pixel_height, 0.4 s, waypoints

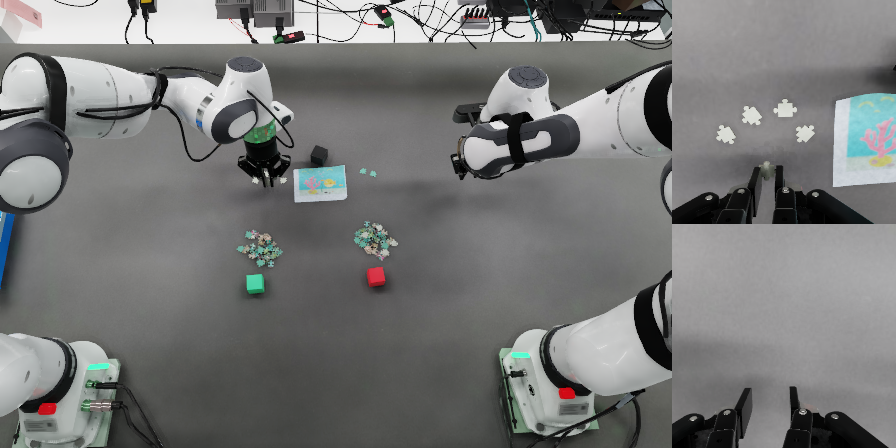R 358 940 550, 0 100 0, 99 0 16, 35. L -163 984 545, 2 98 -21, 100 -1 1, 16. Camera 1024, 2 92 40, 100 -2 0

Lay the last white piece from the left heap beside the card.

R469174084500500500501 L270182023502501502515
